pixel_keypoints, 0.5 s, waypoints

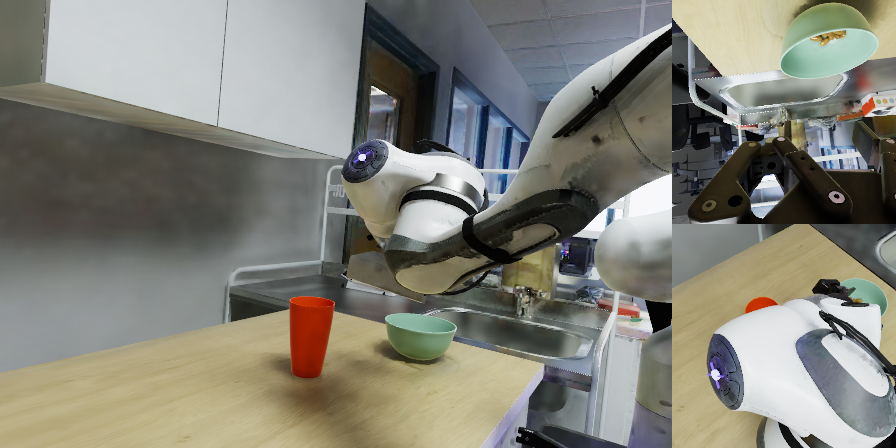R 168 93 840, 38 51 77, -81 -23 54, 60. Camera 307, 8 -100 -4

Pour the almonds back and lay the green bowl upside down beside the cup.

R593566549623624538592602536
